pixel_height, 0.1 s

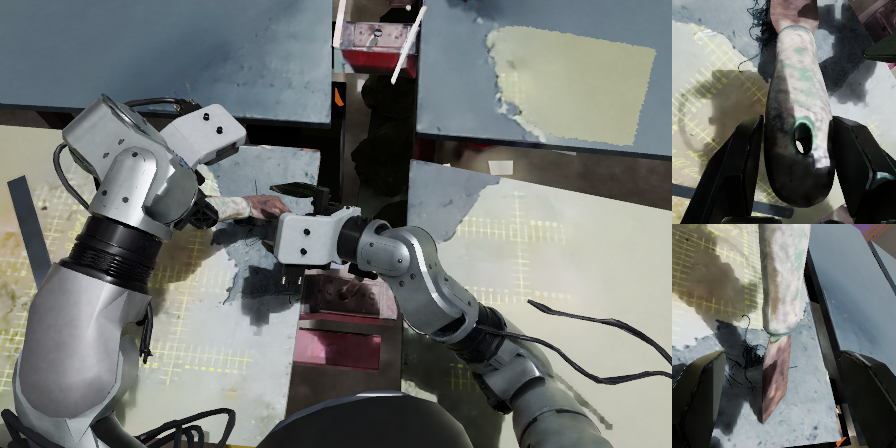R -73 540 224, -83 38 40, 18 -49 85, 61. L -152 499 216, 15 99 9, 68 -4 -73, 37. Camera 657, 0 93 37, 100 0 0

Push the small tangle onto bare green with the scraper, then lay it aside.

R254212095499500500499 L200212152500500499463
